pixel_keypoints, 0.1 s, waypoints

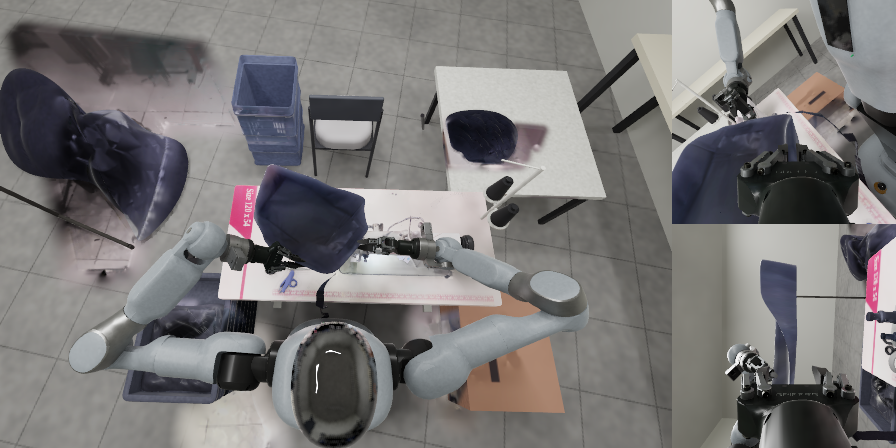R 75 65 1012, -100 -8 -3, -6 33 94, 63. L -99 122 956, 80 25 54, -41 89 19, 13. Camera 1337, 2 -35 -94

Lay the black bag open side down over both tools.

R550535499516526506513536494 L432548501466563499469554502
